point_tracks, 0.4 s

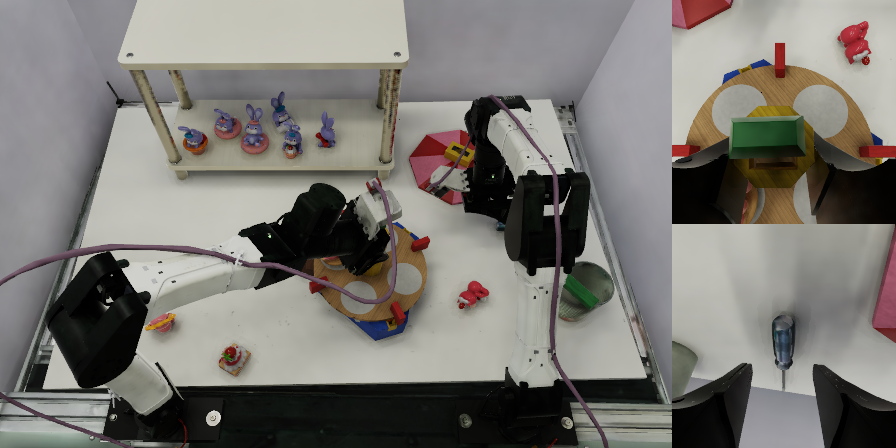R 340 -30 1048, 13 65 74, 2 -75 66, 50. L 76 37 907, 81 -7 58, 41 78 -47, 40. Camera 942, -1 -53 -85
0: (508.6, 166.0, 0.959)
1: (505.1, 221.9, 1.025)
2: (498.7, 197.0, 1.071)
10: (323.2, 251.6, 0.837)
11: (386.5, 258.4, 0.893)
12: (371.4, 231.3, 0.921)

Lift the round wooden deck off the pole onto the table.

0: (508.6, 165.9, 0.959)
1: (505.1, 221.9, 1.025)
2: (498.6, 196.8, 1.071)
10: (323.0, 237.6, 0.799)
11: (388.8, 244.9, 0.855)
12: (373.7, 218.4, 0.882)
